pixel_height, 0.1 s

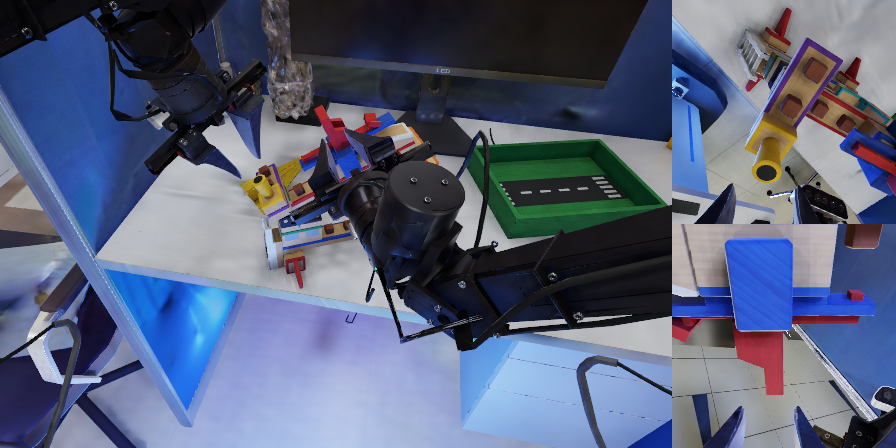R 9 282 424, -33 -9 94, -88 39 -27, 28. L -103 306 410, 36 92 13, 62 -34 71, 33. Camera 536, 2 71 71, 100 -3 0

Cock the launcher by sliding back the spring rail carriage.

R337141253500500500499 L246164228498500498501
